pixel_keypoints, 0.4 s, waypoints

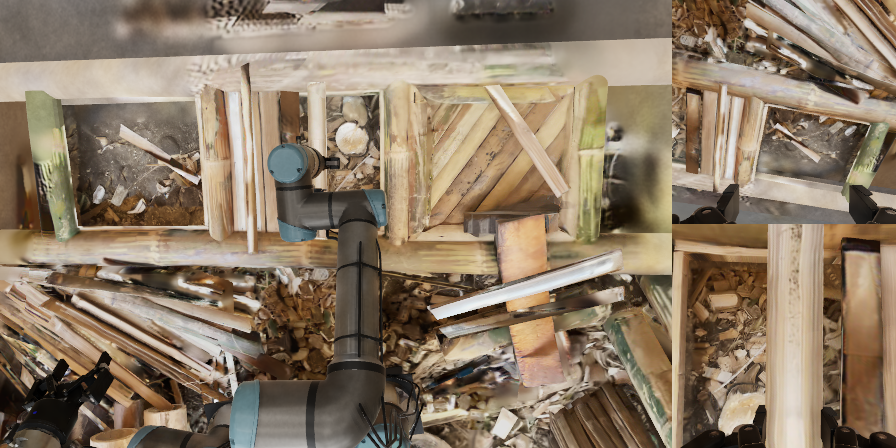R -47 -152 1270, 15 -11 98, -99 -2 15, 45. L -475 256 966, 4 -56 83, -97 20 17, 87. Camera 1446, -15 10 -98

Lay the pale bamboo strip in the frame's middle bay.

R468410513483410514473410510 L221781500227706500278694499
